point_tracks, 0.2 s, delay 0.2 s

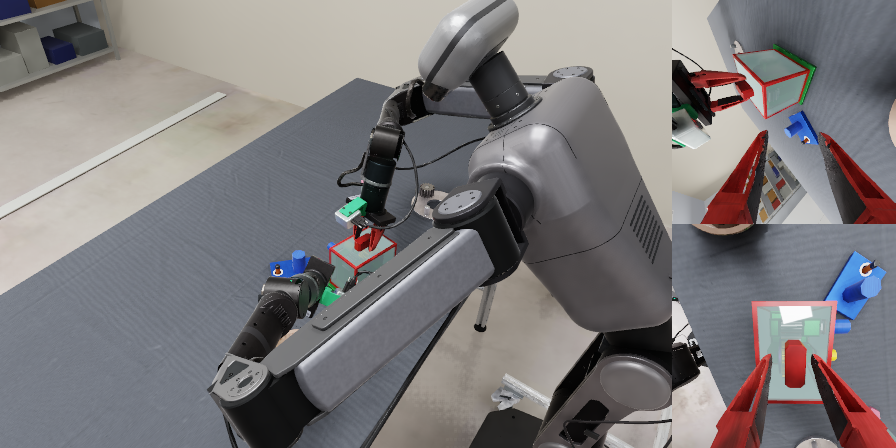R 65 34 1189, -19 86 48, -65 -47 59, 44. L -31 117 1084, 22 1 98, -42 91 9, 51. Camera 906, 0 -78 -63
0: (377.6, 191.3, 1.132)
1: (375.3, 246.2, 1.170)
2: (355.7, 232.1, 1.208)
10: (304.5, 288.1, 0.967)
11: (313.6, 297.1, 1.087)
12: (328.1, 265.8, 1.081)

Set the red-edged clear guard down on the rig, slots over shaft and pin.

0: (379.3, 179.3, 1.116)
1: (376.9, 235.5, 1.155)
2: (356.7, 221.3, 1.193)
10: (304.4, 288.0, 0.967)
11: (313.4, 297.1, 1.087)
12: (328.1, 265.5, 1.081)
